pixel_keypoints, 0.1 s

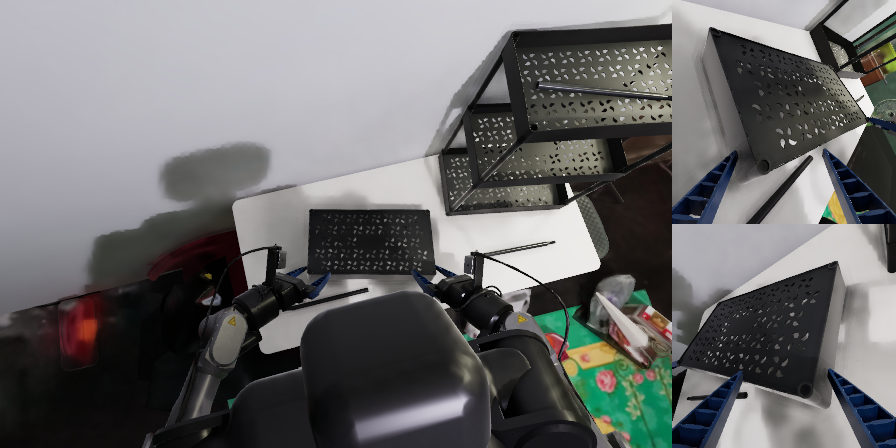R 234 123 1070, -56 -43 71, 80 -6 60, 84. L -54 126 1069, 66 -38 64, 72 11 -68, 84. Camera 1160, 0 -24 -97

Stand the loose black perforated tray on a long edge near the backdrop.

R621607494572574493598564490 L441612490489580492464569487
